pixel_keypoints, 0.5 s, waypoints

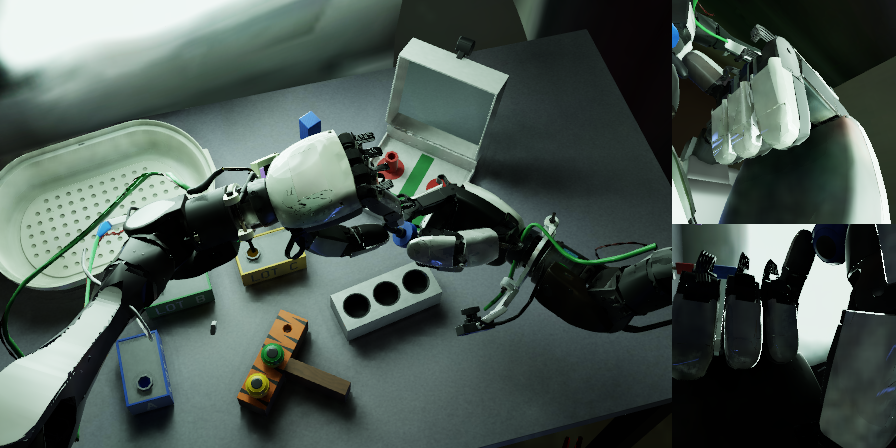R 78 14 928, -70 -30 -64, 44 53 -72, 26, tips 42 99 68, 45 47 73, 24 75 5, 38 73 -10, 51 70 -25. L 58 5 904, 75 61 26, 65 -62 -44, 6, tips 35 -85 71, 37 -52 73, 22 -73 12, 37 -72 -1, 51 -71 -14. Camera 1008, 0 -50 -87

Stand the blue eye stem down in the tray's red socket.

R634560501564508494576529508t500500500r500500500 L470403499567489495540525503t500495502i500503501r500500500
